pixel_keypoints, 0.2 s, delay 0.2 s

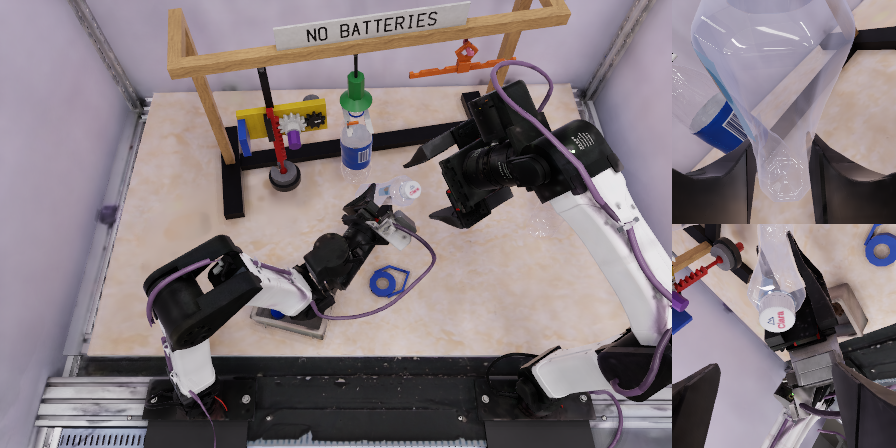R 141 -56 755, -33 2 94, 47 87 15, 82. L 85 -54 915, 55 -79 28, 73 62 29, 34. Camera 960, -4 -49 -87

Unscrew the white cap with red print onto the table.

R637434500577404501604487500 L510533499549462494541451504
